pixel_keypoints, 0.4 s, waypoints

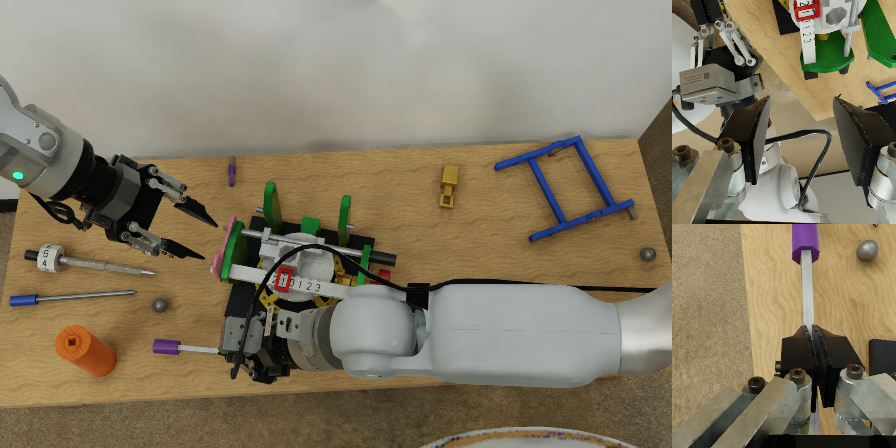R -159 179 919, -68 22 70, 9 -92 38, 7. L -159 18 781, 61 41 68, 33 -91 25, 43. Camera 1214, 0 -41 -91

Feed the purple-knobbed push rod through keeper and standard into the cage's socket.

R480642386424651411428629407 L291453458389483461365561462
